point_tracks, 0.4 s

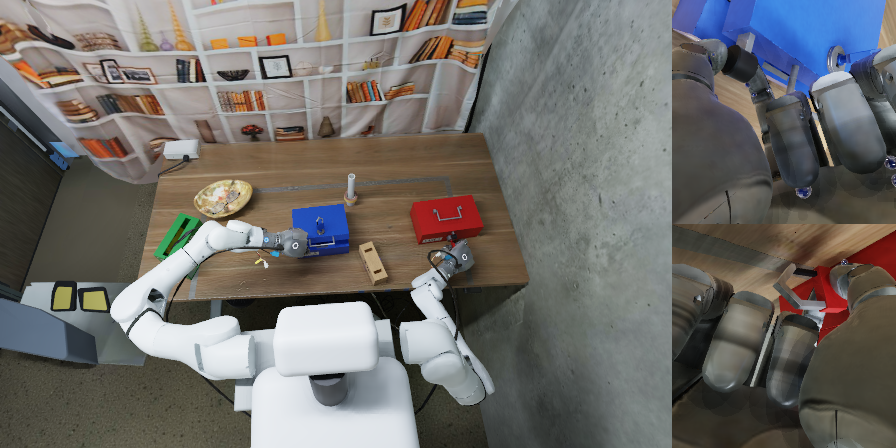R 446 81 1437, 10 -9 99, -98 19 12, 5, tips -49 -154 230, -49 -164 230, -27 -142 136, -6 -143 132, 16 -145 129. L -141 81 1340, -6 -7 100, 99 -11 5, 14, tips -45 157 223, -44 180 225, -21 153 128, 0 156 123, 20 157 118. Camera 1345, -1 -47 -88
0: (459.9, 250.1, 1.318)
1: (456.2, 244.6, 1.435)
2: (449.6, 245.8, 1.438)
3: (-0.049, -0.154, 0.230)
4: (-0.049, -0.164, 0.230)
5: (-0.027, -0.142, 0.136)
6: (-0.006, -0.143, 0.132)
7: (0.016, -0.145, 0.129)
10: (294.7, 251.5, 1.221)
11: (301.1, 246.1, 1.341)
12: (291.7, 247.2, 1.339)
13: (-0.045, 0.157, 0.223)
14: (-0.044, 0.180, 0.225)
15: (-0.021, 0.153, 0.128)
16: (0.000, 0.156, 0.123)
17: (0.020, 0.157, 0.118)

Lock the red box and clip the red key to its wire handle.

0: (461.3, 250.4, 1.313)
1: (456.0, 245.1, 1.432)
2: (450.7, 246.0, 1.433)
3: (-0.049, -0.153, 0.230)
4: (-0.049, -0.164, 0.229)
5: (-0.027, -0.142, 0.137)
10: (296.0, 256.9, 1.239)
11: (300.6, 252.2, 1.359)
12: (295.1, 252.9, 1.358)
